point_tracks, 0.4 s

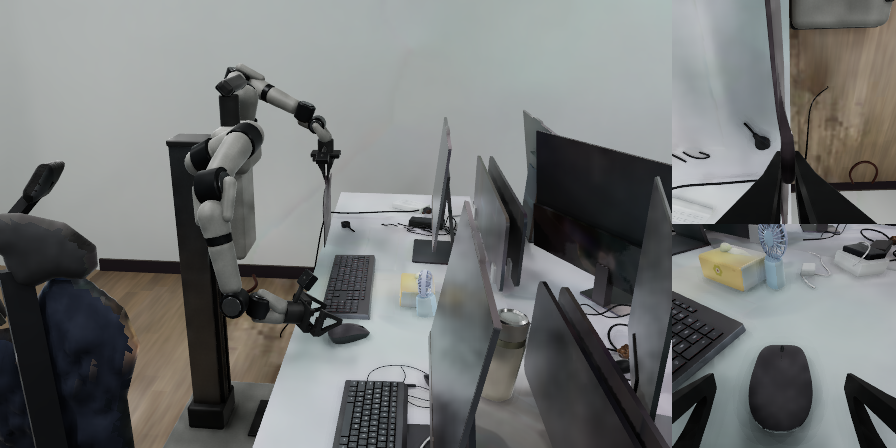R -15 232 1531, 86 12 50, 45 30 -84, 89. L -35 -170 2134, 1 94 35, -99 -3 11, 9. Camera 822, 0 -94 -34
0: (288.2, 312.0, 1.471)
1: (321.0, 305.3, 1.576)
2: (339.6, 323.3, 1.485)
10: (325.7, 143.6, 2.092)
11: (322.3, 176.5, 2.136)
12: (330.2, 176.6, 2.132)

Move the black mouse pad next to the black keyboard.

0: (288.1, 312.1, 1.471)
1: (320.9, 305.2, 1.577)
2: (339.8, 323.5, 1.484)
10: (329.8, 150.9, 2.097)
11: (327.4, 183.5, 2.141)
12: (332.9, 183.7, 2.139)
